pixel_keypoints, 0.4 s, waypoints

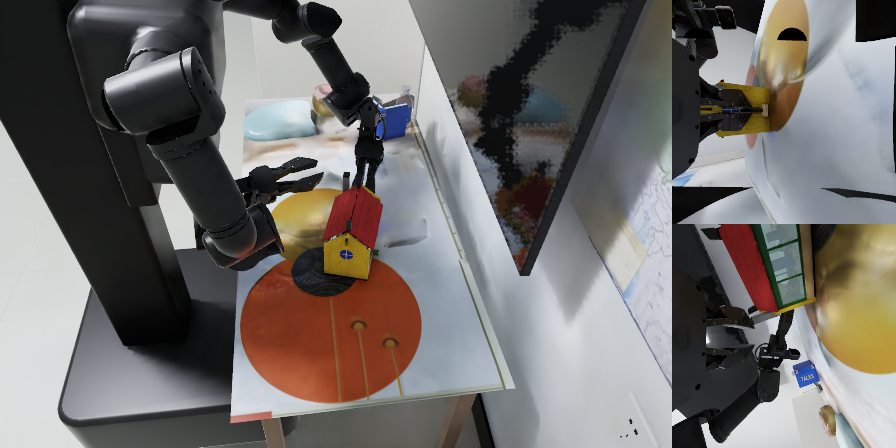R -52 -138 1327, 88 -29 38, -43 -83 35, 33. L 70 -62 1416, -17 97 -19, 98 14 -14, 7. Camera 1032, 0 -70 -71

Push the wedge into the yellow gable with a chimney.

R437439500485435499475406501 L532407503528470503521467502
